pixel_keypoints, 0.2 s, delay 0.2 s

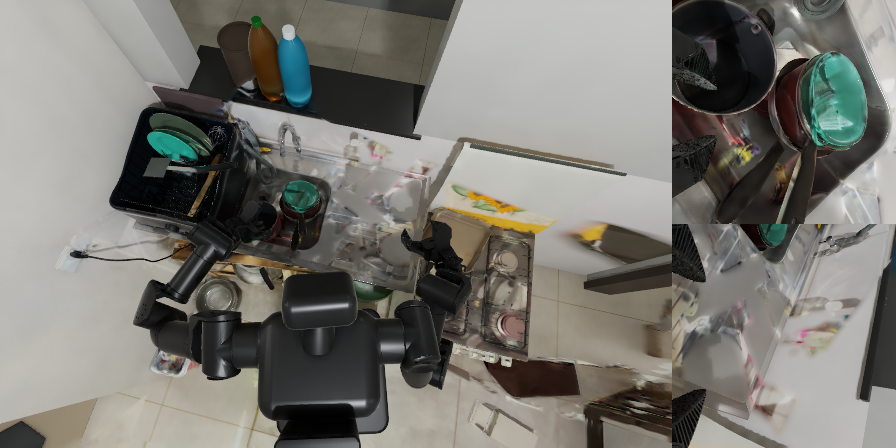R 283 -3 1166, -24 -57 79, 95 -29 8, 95. L -286 13 1335, 33 -8 94, 73 66 -20, 46. Camera 1450, -1 -32 -95

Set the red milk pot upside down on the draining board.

L414509508436512508427499507
